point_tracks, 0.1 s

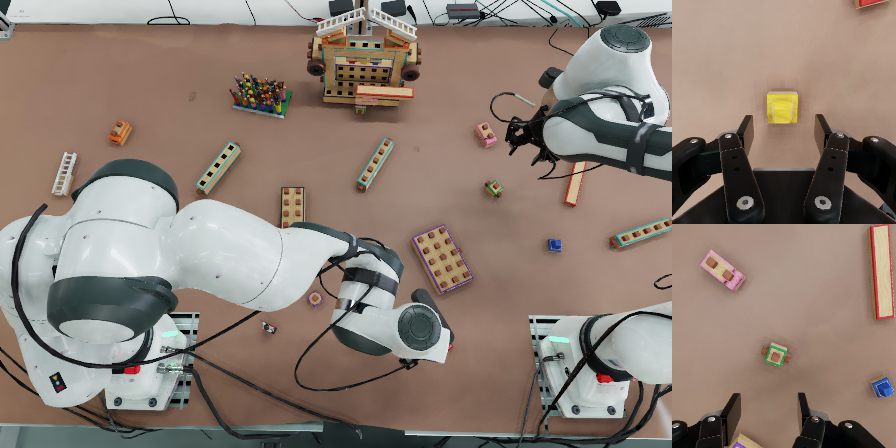R 436 -159 938, 1 33 94, 86 48 -18, 51. L 127 271 948, 0 32 95, 48 83 -28, 56. Camera 1044, -1 -33 -95
0: (548.7, 127.1, 0.824)
1: (509.3, 148.9, 0.944)
2: (538.1, 162.8, 0.931)
10: (397.3, 336.3, 0.835)
11: (398.4, 354.2, 0.938)
12: (381.7, 324.9, 0.959)

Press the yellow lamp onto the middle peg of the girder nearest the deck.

0: (548.7, 127.1, 0.824)
1: (509.3, 149.0, 0.944)
2: (538.1, 162.7, 0.931)
10: (396.2, 336.3, 0.856)
11: (397.4, 353.9, 0.959)
12: (381.0, 325.2, 0.981)
